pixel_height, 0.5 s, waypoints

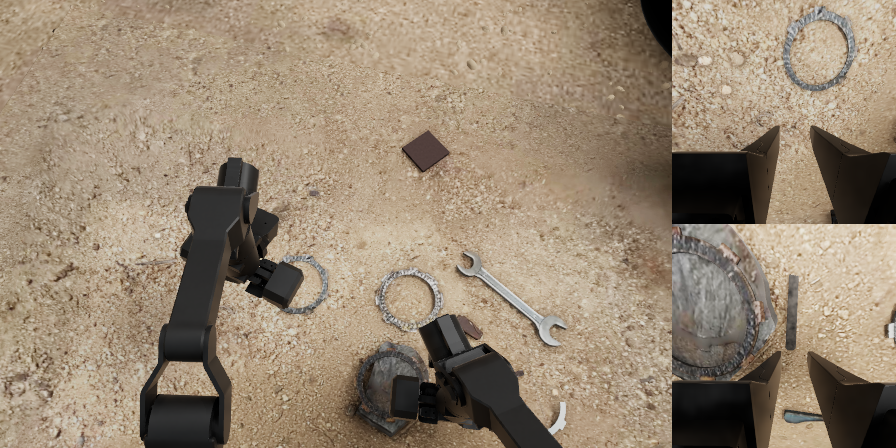R 173 921 111, -3 100 -2, 99 2 -13, 24. L -144 836 300, -1 100 -4, 89 -1 -45, 28. Camera 958, 0 90 44, 100 0 0

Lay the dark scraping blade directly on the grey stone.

R439414009499501500499 L248283123
